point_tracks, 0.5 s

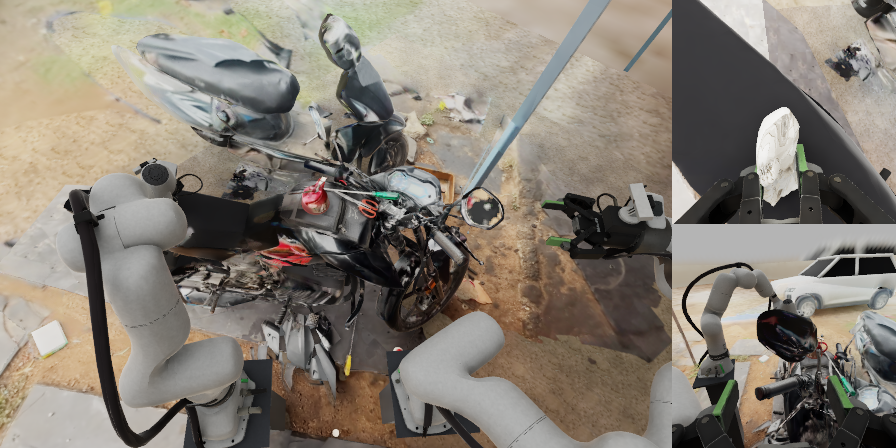R 458 -5 775, -98 -14 14, 19 -84 51, 90. L -628 -95 1319, -35 13 93, 73 -59 36, 32. Camera 1981, 0 -51 -86
0: (604.3, 229.0, 0.758)
1: (547.6, 243.4, 0.747)
2: (542.1, 201.1, 0.803)
10: (164.3, 191.4, 1.208)
11: (173.9, 194.6, 1.328)
12: (161.4, 202.4, 1.310)

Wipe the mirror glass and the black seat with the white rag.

0: (604.4, 229.1, 0.758)
1: (547.7, 243.6, 0.747)
2: (542.1, 201.2, 0.803)
10: (188.8, 196.9, 1.206)
11: (195.4, 205.9, 1.322)
12: (190.7, 209.1, 1.314)
